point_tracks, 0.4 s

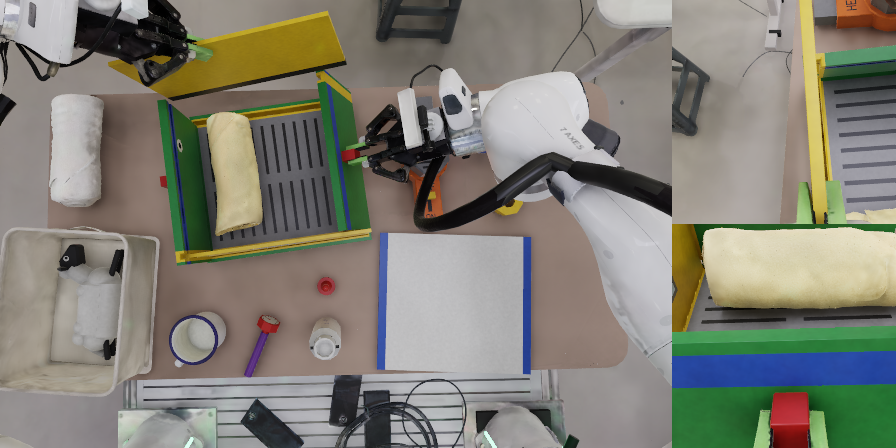R 34 -121 707, -88 16 44, -14 -99 7, 19. L -185 -240 553, 68 -6 73, 15 99 -6, 7. Camera 845, -1 -6 -100
0: (422.3, 138.0, 0.654)
1: (357.1, 166.2, 0.705)
2: (353.8, 144.3, 0.708)
10: (105.4, 22.2, 0.466)
11: (202.5, 58.7, 0.553)
12: (200.0, 39.5, 0.554)

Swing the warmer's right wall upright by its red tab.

0: (437.5, 138.9, 0.678)
1: (368.5, 157.9, 0.704)
2: (366.8, 146.7, 0.705)
10: (105.5, 22.1, 0.466)
11: (202.2, 56.2, 0.553)
12: (200.3, 41.9, 0.554)
